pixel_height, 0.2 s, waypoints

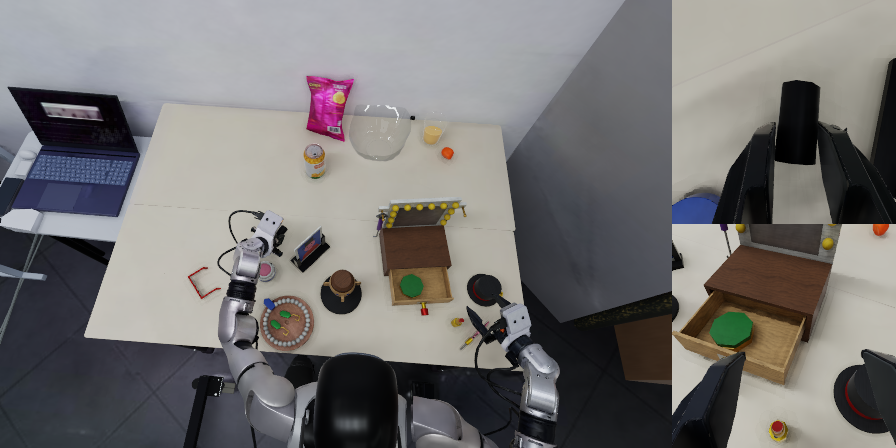R 350 827 163, -37 43 82, 91 0 42, 67. L -152 941 380, 32 74 59, 87 1 -49, 22. Camera 1001, 1 92 40, 100 -1 0

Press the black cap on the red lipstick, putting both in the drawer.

R483304173500500500499 L282228129518524525478
